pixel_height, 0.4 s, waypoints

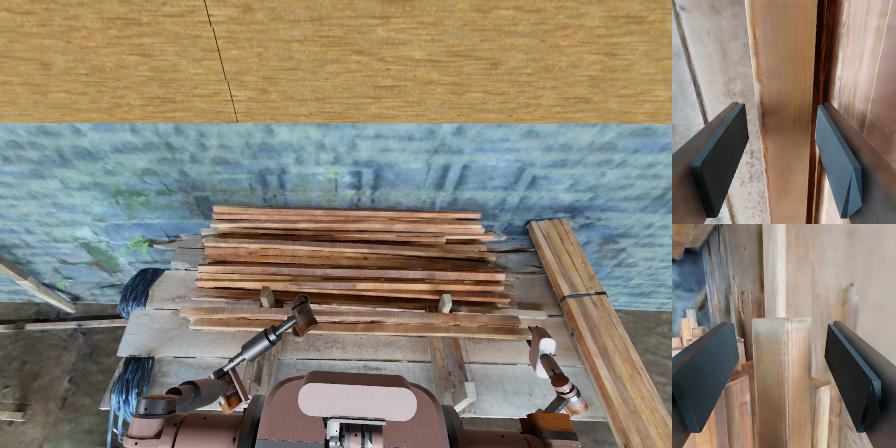R 735 1219 445, 27 64 72, -3 76 -65, 48. L -132 1199 478, -2 99 15, 7 -15 99, 37. Camera 1327, -1 77 63, 100 1 0

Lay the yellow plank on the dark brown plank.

R537333152501497502499 L293312211502499499501
